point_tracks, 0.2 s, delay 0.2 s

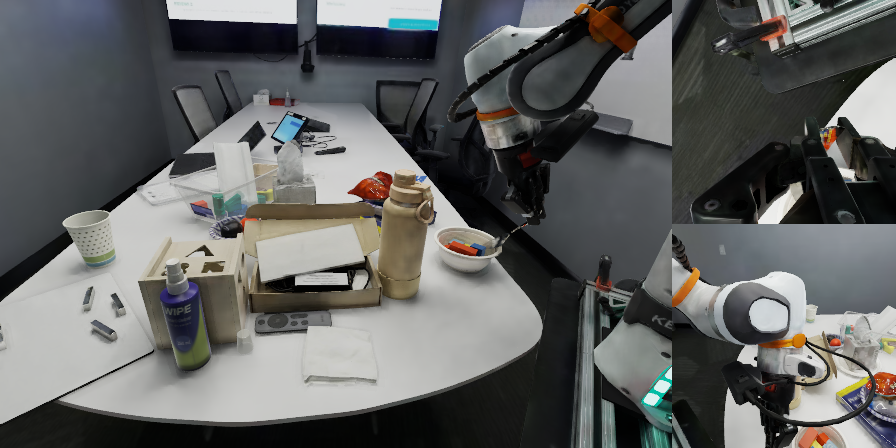R 394 -15 657, 45 82 36, -73 57 -38, 20. Camera 447, 2 -90 -44
0: (520.6, 162.2, 0.614)
1: (541.2, 210.6, 0.664)
2: (531.0, 221.9, 0.649)

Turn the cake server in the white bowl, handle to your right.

0: (533.6, 141.3, 0.629)
1: (549.7, 193.0, 0.676)
2: (548.6, 198.0, 0.663)
